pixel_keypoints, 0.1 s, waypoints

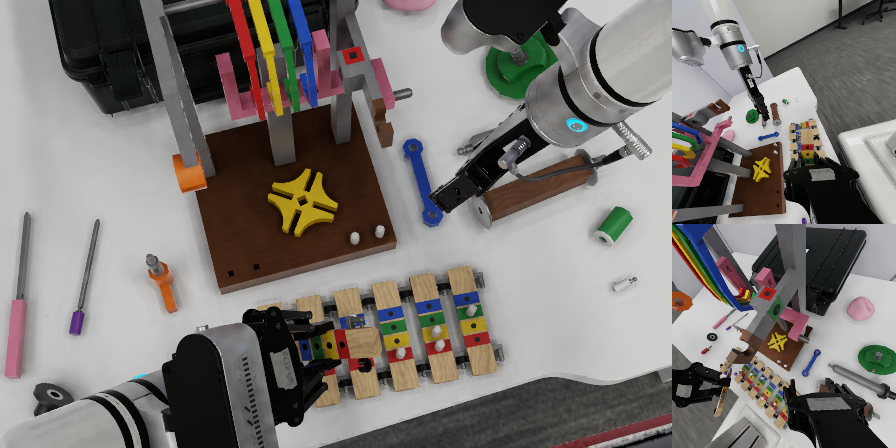R 111 -44 761, -34 26 90, 64 -64 43, 61. L -14 98 718, 60 -16 78, 21 98 4, 23. Camera 822, 0 -34 -94

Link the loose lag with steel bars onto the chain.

R713351495619452507648406484 L386752502498702498493648495
